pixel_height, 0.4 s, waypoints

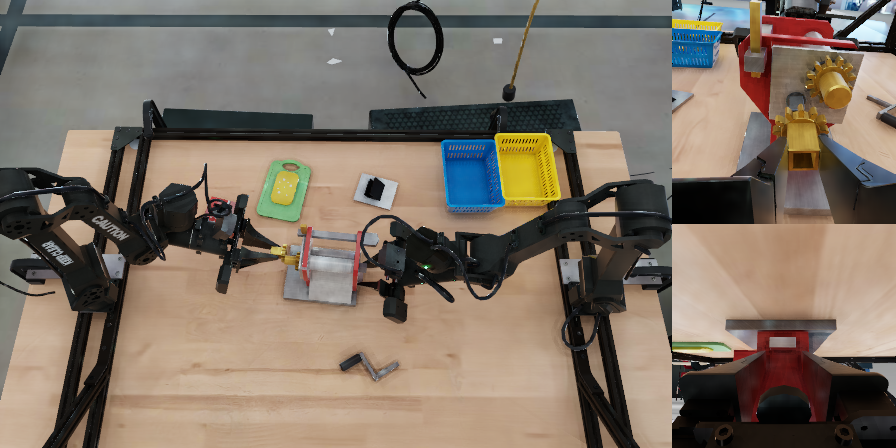R 47 985 336, -81 58 10, -12 0 -99, 32. L -120 933 362, 96 25 -14, -11 -11 -99, 16. Camera 1028, -1 91 41, 100 1 0

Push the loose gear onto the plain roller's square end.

R365275043500500500499 L278252095498500500484
